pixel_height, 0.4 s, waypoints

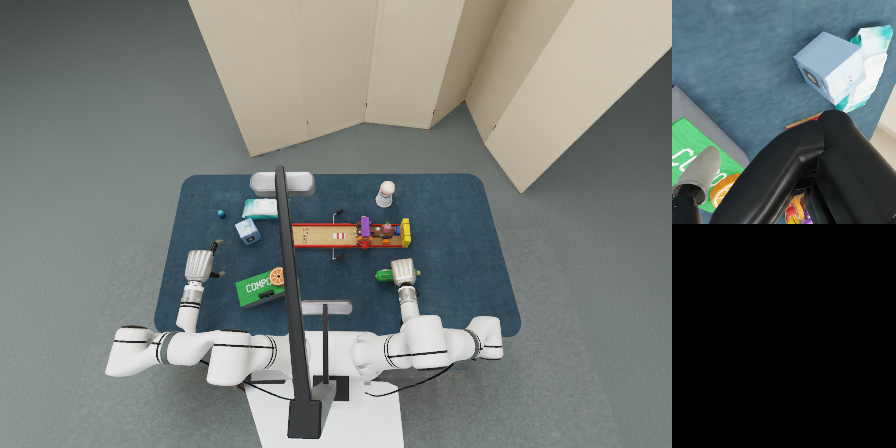R 217 1208 343, -25 96 12, -7 -14 99, 47, tips -20 91 125, -34 134 145, -32 80 87, -42 81 67, -56 83 55. L -439 1065 365, 38 81 45, 0 -49 87, 103, tips -1 69 141, 8 164 142, 18 80 84, 35 78 77, 50 82 63. Camera 1260, -2 90 43, 100 2 0

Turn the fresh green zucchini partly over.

R395274052452515503481t500500500i500500500
